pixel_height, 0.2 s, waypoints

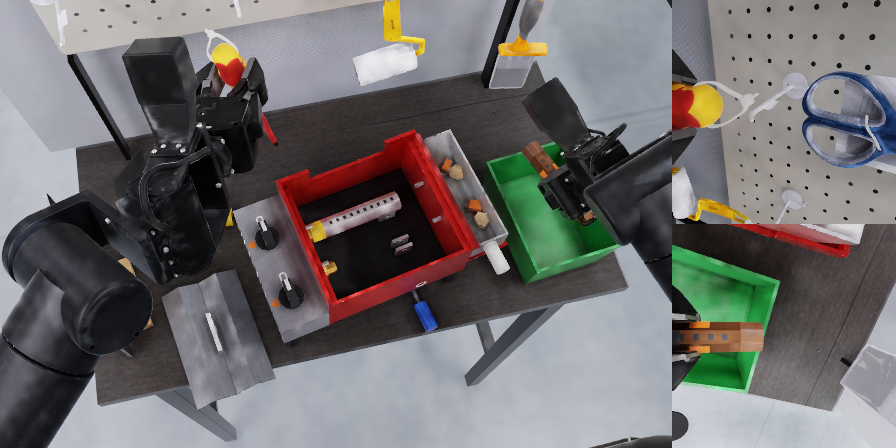R 299 829 412, 2 89 45, 82 -27 50, 24. L -104 597 418, 14 34 93, 98 -17 -9, 31. Camera 953, 0 92 39, 100 0 0

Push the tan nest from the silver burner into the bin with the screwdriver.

R554195086500502499476 L222086357500505490469
